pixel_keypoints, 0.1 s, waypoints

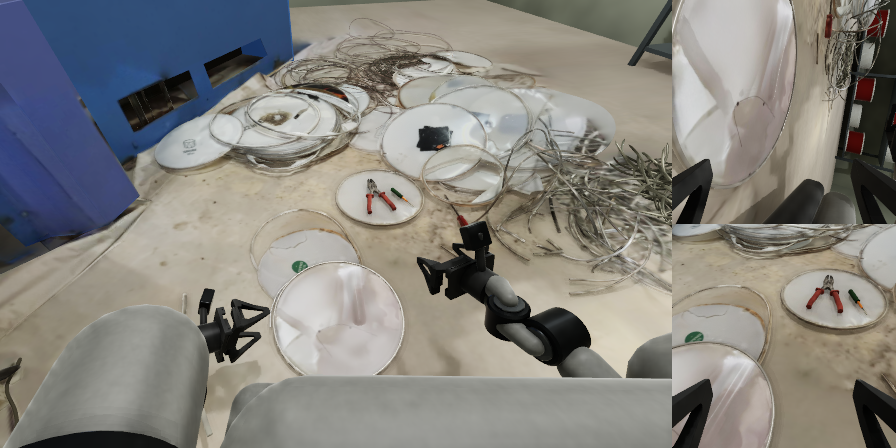R 214 64 628, -39 -37 85, 91 -29 29, 89. L -165 218 654, 80 -5 60, 34 -78 -52, 85. Base. Camera 748, 0 -70 -71

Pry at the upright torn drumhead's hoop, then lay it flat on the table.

R648592500580560499624534501 L367670491431623488421669494 B500500500
